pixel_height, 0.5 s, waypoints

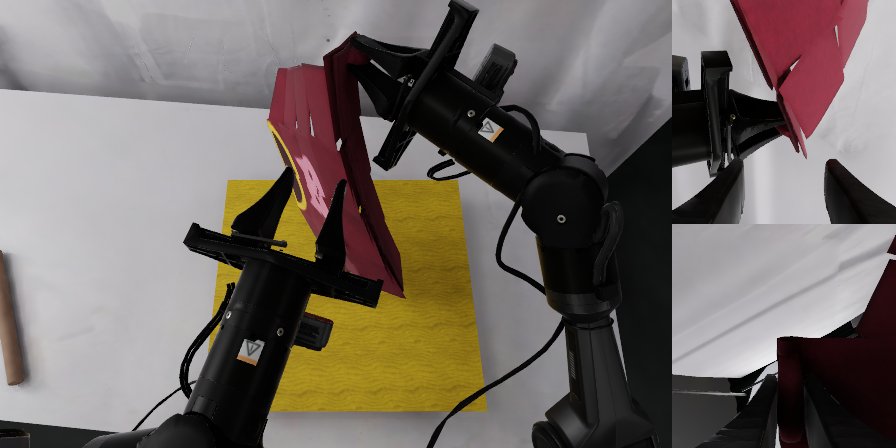R 26 324 325, -74 -1 67, -33 88 -34, 12. L -21 348 189, 30 -2 95, -95 -1 30, 41. Camera 899, 0 91 42, 100 0 0

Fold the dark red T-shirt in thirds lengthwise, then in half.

R384051570499496500495 L268230522458513447499
